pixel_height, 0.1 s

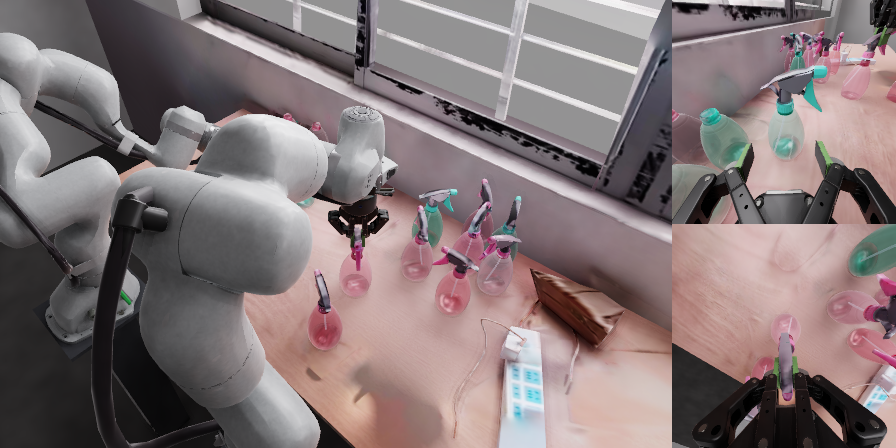R 51 855 748, 1 100 0, 100 -1 2, 18. L -163 939 1091, 91 34 -21, -22 0 -97, 88. Camera 1049, 0 73 68, 100 0 0

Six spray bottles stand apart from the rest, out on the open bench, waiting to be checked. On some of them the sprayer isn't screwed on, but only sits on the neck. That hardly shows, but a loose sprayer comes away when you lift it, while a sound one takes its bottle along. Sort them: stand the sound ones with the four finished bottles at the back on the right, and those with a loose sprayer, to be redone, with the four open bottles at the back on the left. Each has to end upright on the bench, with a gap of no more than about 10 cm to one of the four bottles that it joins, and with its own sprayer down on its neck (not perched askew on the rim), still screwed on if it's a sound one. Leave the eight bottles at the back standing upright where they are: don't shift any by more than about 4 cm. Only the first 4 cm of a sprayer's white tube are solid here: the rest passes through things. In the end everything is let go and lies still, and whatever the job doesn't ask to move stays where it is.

R357239201499500501482 L279170110
